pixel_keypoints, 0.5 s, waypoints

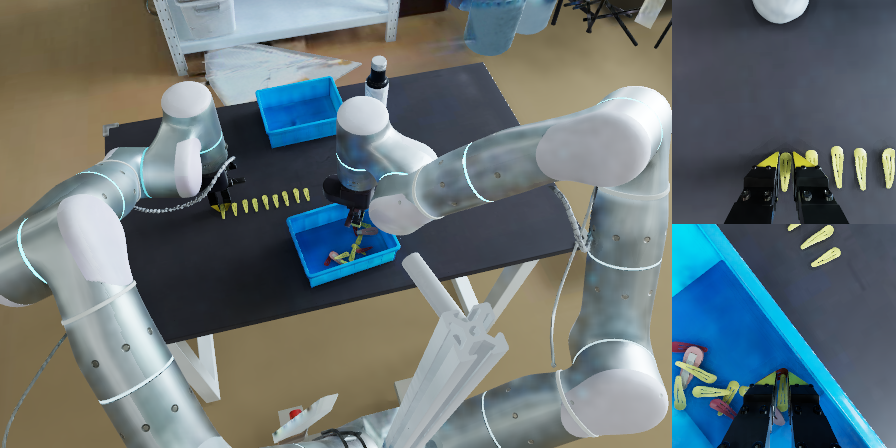R 55 -7 1264, 1 53 85, 31 -81 51, 10. L -292 -47 1306, 0 54 84, 98 -17 11, 12. Camera 1091, 0 -53 -85

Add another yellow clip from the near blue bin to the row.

R525425443521478449524467446 L377430500391471500382474500
